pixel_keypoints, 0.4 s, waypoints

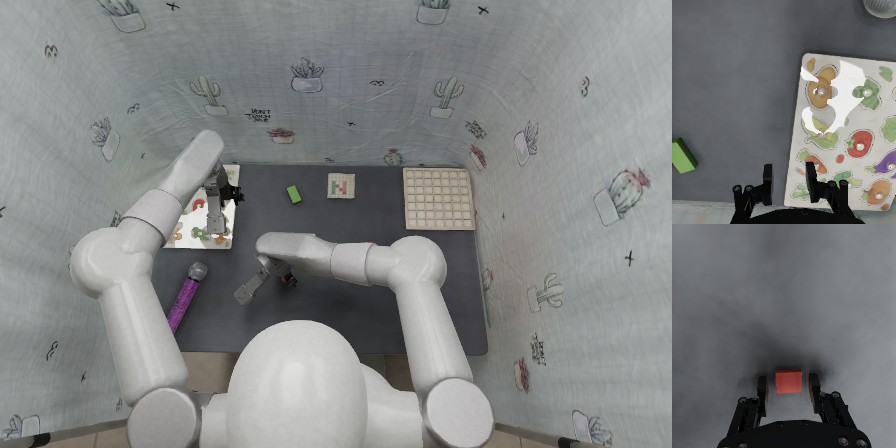R -148 160 1228, -1 36 93, -67 -69 25, 39. L -305 -63 1177, -1 36 93, -99 12 -6, 31. Camera 1223, 1 -36 -93

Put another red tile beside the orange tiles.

R446566504458593502443569504 L383439500386468500401465500
